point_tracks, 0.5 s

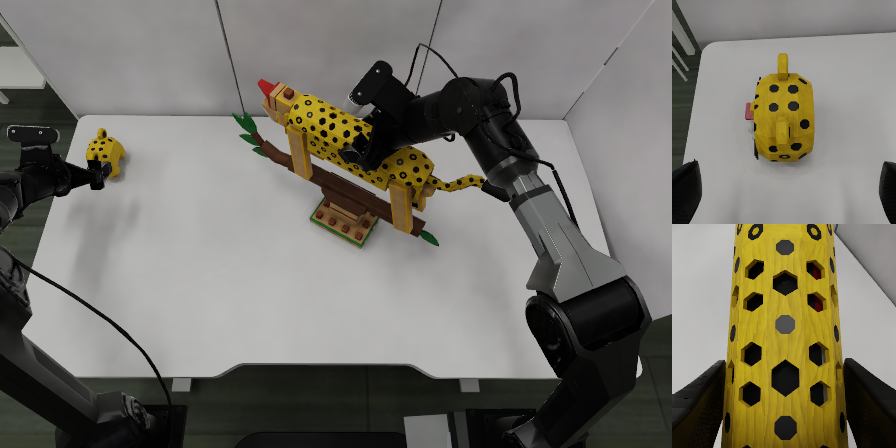R 35 -133 687, -58 4 82, 52 -75 40, 62. L -501 -113 863, 1 -33 94, 100 4 0, 98. Camera 856, 2 -43 -90
0: (413.9, 121.4, 0.589)
1: (345.0, 157.2, 0.671)
2: (371.3, 121.4, 0.704)
10: (40.6, 181.1, 0.749)
11: (110.3, 167.8, 0.863)
12: (50.2, 165.2, 0.863)

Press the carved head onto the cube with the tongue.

0: (411.9, 123.2, 0.597)
1: (352.2, 149.6, 0.689)
2: (364.9, 131.3, 0.705)
10: (40.5, 176.1, 0.763)
11: (108.9, 162.8, 0.876)
12: (48.6, 160.1, 0.875)
